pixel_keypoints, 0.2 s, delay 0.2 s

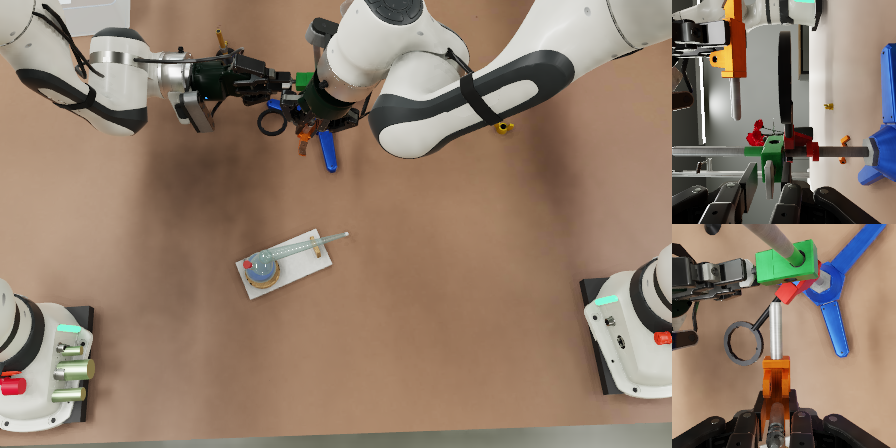R -51 -165 996, -33 26 91, 94 20 29, 22. L -97 -269 1082, 100 2 -2, 2 34 94, 26. Camera 1067, -2 -34 -94

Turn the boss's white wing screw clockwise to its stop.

R490305522463352522474357515 L386287500450297498448278502
